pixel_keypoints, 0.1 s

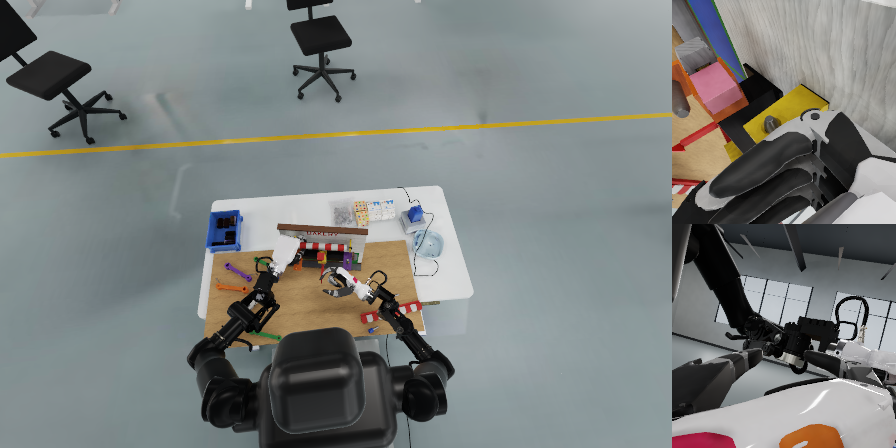R -45 205 1031, -87 15 -48, -30 -92 24, 33, tips -25 117 189, -27 170 196, -32 130 140, -50 131 137, -69 135 136. L -118 82 1165, 55 -4 83, 21 -96 -19, 25, tips 25 124 189, 26 170 195, 33 132 138, 50 134 137, 68 137 134. Camera 1314, 0 -49 -87

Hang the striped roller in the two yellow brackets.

R518585508489605528486587527t500500500 L448537501470522500468542502t500498500i500501500
